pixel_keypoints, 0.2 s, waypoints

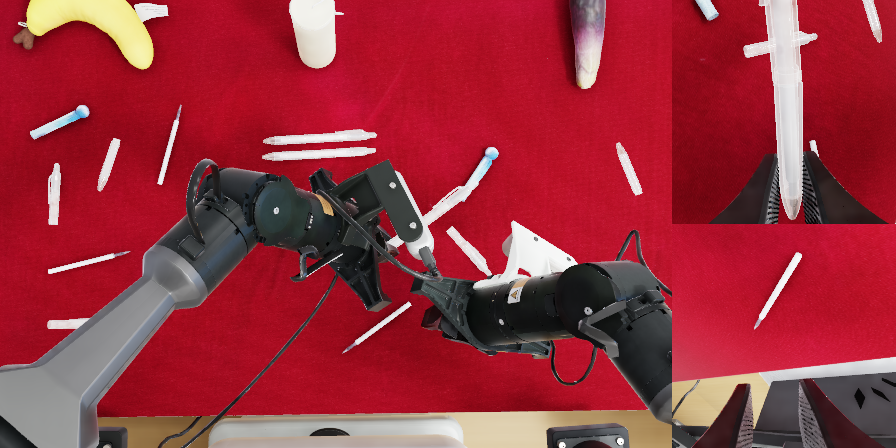R 116 107 703, -45 22 87, 83 46 31, 21. L 53 26 720, 56 19 80, 36 82 -45, 10. Camera 853, -1 -5 -100

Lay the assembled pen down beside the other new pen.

R657624522583623533615657524 L474476523523519539518496529
